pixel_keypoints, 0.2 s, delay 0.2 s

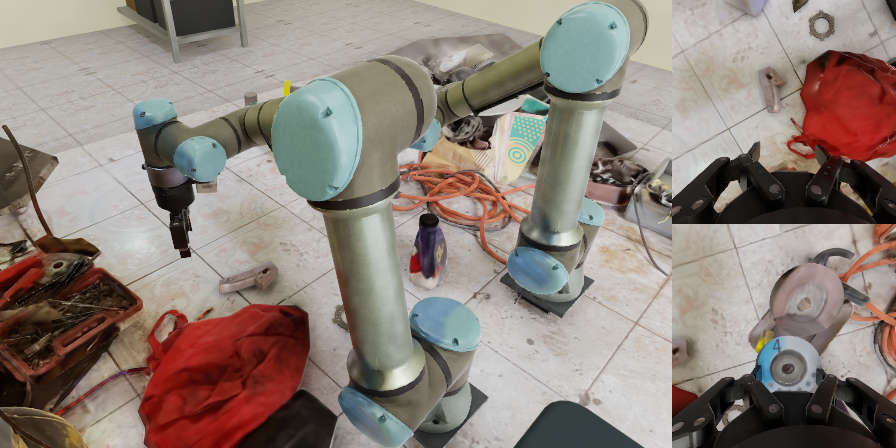R 85 -36 1267, -1 79 62, 90 -26 35, 80. L -327 43 1053, -1 79 62, 23 60 -77, 87. Camera 884, 1 -79 -62

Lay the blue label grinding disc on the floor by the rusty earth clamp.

R534419497522482503542473492 L341462500351554497352506502
